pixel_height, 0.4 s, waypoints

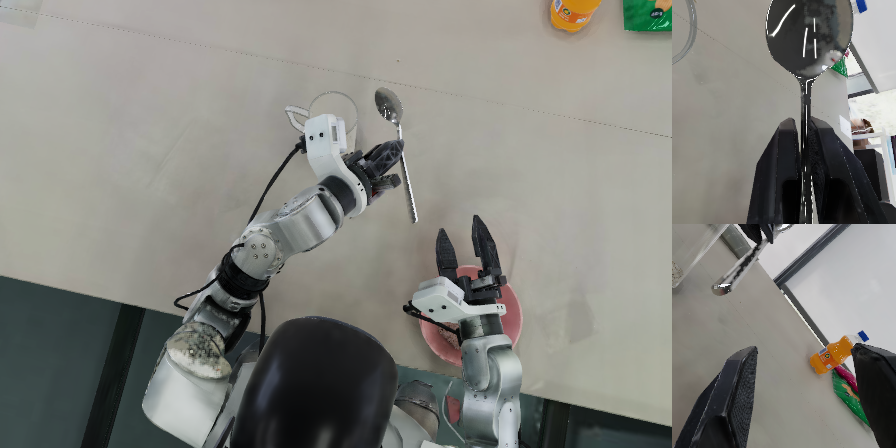R 153 923 220, -17 0 99, 63 -77 11, 49. L 73 907 325, 64 40 66, 59 -80 -10, 5. Camera 1057, 0 97 24, 100 0 0

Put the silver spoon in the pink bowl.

R441227134506499495499 L410135145480490499495
